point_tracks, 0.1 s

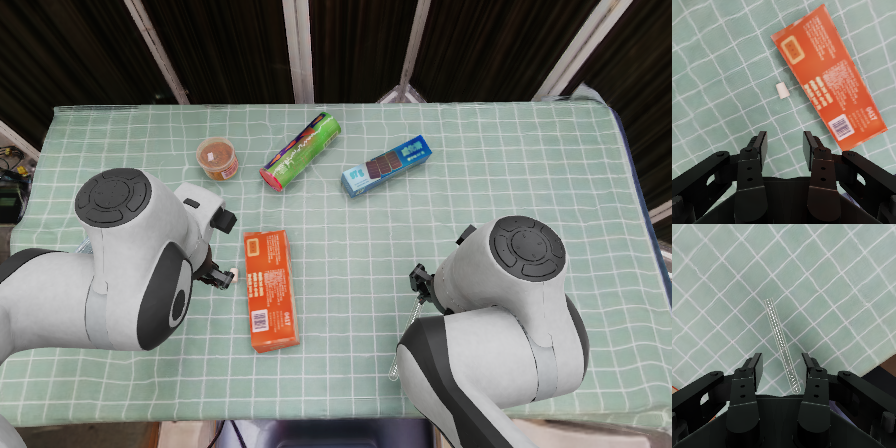R 168 138 685, -3 36 93, 76 61 -21, 38. L -219 86 693, -3 34 94, 91 41 -12, 36. Camera 844, 2 -36 -93
0: (458.4, 291.9, 0.573)
1: (422.5, 295.2, 0.691)
2: (450.6, 317.7, 0.679)
10: (183.7, 255.7, 0.581)
11: (220.6, 281.9, 0.690)
12: (192.0, 268.1, 0.697)

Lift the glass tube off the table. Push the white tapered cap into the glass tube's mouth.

0: (438.5, 296.2, 0.637)
1: (409.2, 303.0, 0.753)
2: (434.5, 315.1, 0.746)
10: (205.7, 252.2, 0.653)
11: (236.4, 272.7, 0.764)
12: (210.1, 269.9, 0.765)
